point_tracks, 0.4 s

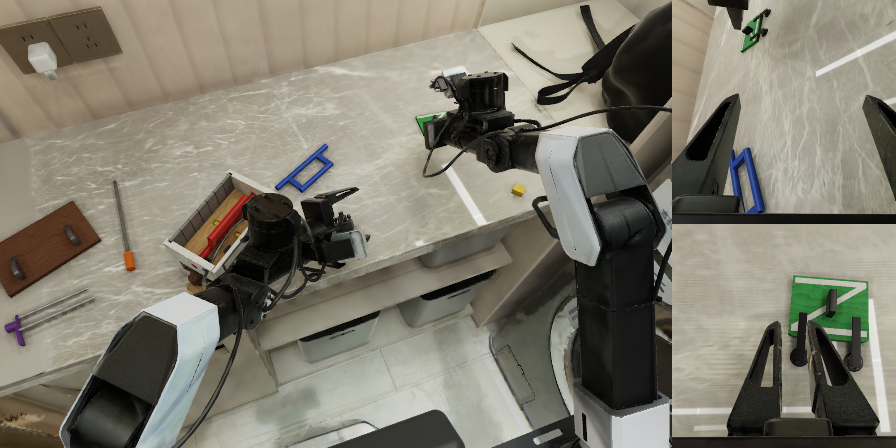R 187 -191 842, -27 -34 90, 94 -28 18, 17. L 32 -14 702, 73 -38 57, 25 92 29, 79. Camera 675, 0 -52 -85
0: (467.7, 133.6, 0.734)
1: (425.0, 126.2, 0.839)
2: (442.6, 121.5, 0.845)
10: (297.9, 246.0, 0.634)
11: (363.7, 243.4, 0.716)
12: (348.7, 185.9, 0.688)

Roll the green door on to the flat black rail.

0: (471.4, 126.9, 0.745)
1: (431.3, 120.5, 0.852)
2: (449.2, 116.8, 0.857)
10: (294.2, 240.7, 0.630)
11: (359.4, 235.2, 0.715)
12: (343.0, 178.5, 0.684)
